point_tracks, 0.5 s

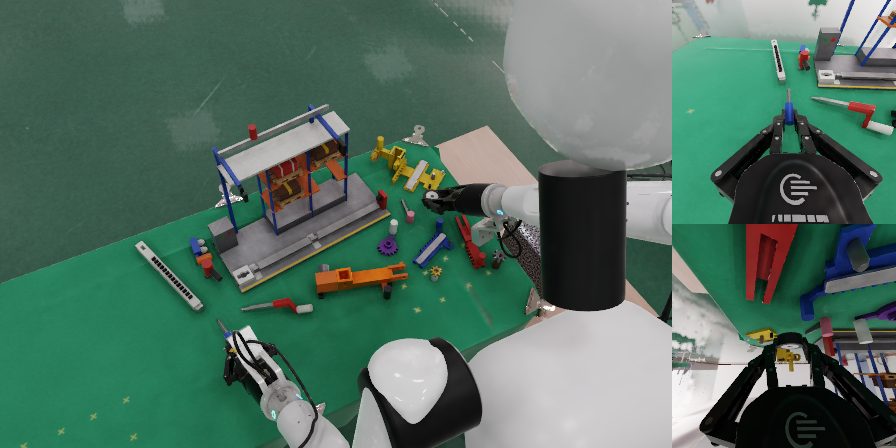R 240 -65 1443, -41 -7 91, -82 47 -33, 44. L -214 250 1225, -49 -25 83, 81 -48 34, 16. Camera 1196, 0 -57 -82
0: (462.7, 199.2, 1.334)
1: (443.0, 191.9, 1.454)
2: (423.4, 203.7, 1.433)
10: (255.3, 369.5, 1.126)
11: (240.9, 338.5, 1.231)
12: (226.2, 347.9, 1.219)

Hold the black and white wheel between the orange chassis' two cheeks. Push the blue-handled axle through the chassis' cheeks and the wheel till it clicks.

0: (462.7, 199.2, 1.334)
1: (436.3, 195.9, 1.446)
2: (430.2, 199.7, 1.440)
10: (279.4, 382.9, 1.103)
11: (260.9, 347.5, 1.203)
12: (252.9, 353.4, 1.199)
